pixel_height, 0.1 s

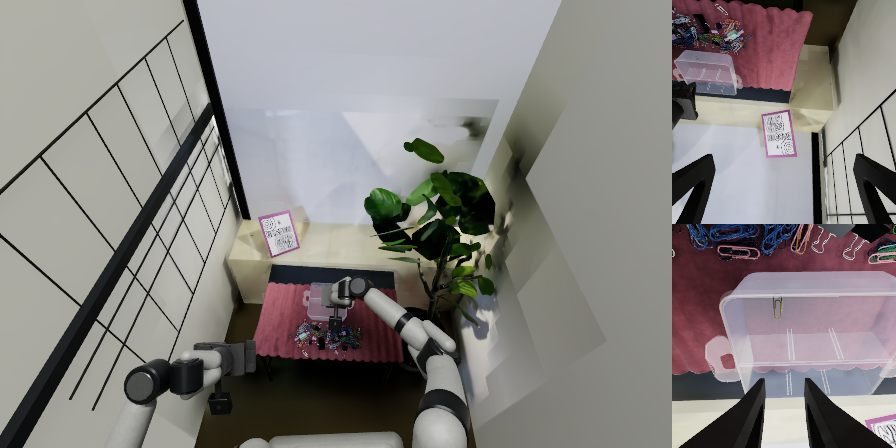R 12 1074 595, -2 95 32, -100 -4 5, 24. L -240 812 315, 2 83 56, -100 4 -4, 89. Camera 1173, 1 74 67, 100 -1 0

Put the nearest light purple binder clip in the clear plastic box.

R335304096499496499501
